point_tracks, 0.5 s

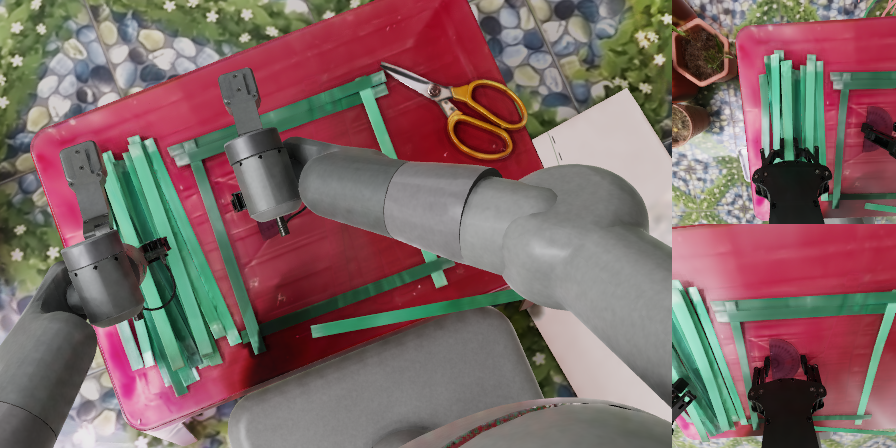R -88 -39 1188, -6 4 100, 94 -33 7, 58. L -256 39 1154, -11 -7 99, 93 -37 7, 16. Camera 1179, 0 -17 -98
0: (267.6, 187.1, 1.068)
1: (241.4, 204.2, 1.186)
2: (297.2, 184.6, 1.191)
10: (123.4, 265.6, 1.035)
11: (148.8, 249.6, 1.156)
12: (122.0, 260.1, 1.153)

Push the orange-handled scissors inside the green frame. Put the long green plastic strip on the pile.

0: (267.6, 187.2, 1.068)
1: (239.6, 204.8, 1.185)
2: (299.1, 184.0, 1.191)
10: (124.3, 265.4, 1.035)
11: (153.1, 248.0, 1.156)
12: (119.2, 261.2, 1.153)
